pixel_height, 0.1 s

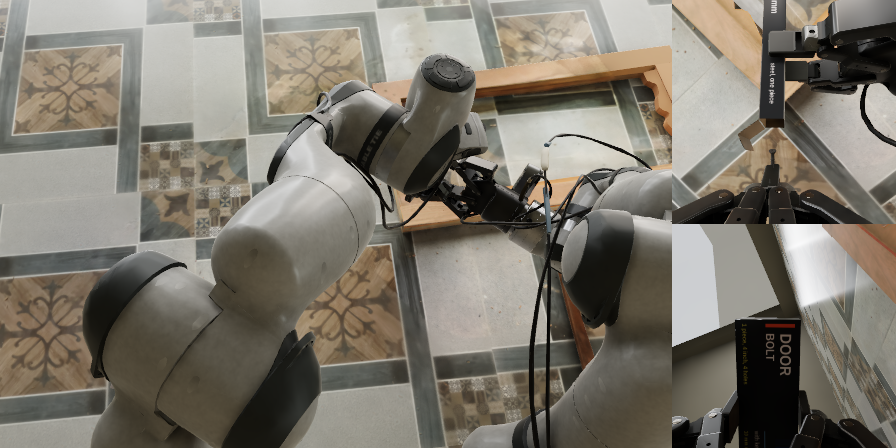R 210 992 535, -81 0 58, -22 93 -30, 49. L 145 946 457, 0 100 0, 80 0 -59, 2. Camera 1192, 1 92 39, 100 -1 0

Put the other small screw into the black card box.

R439169200 L410195247500500500499
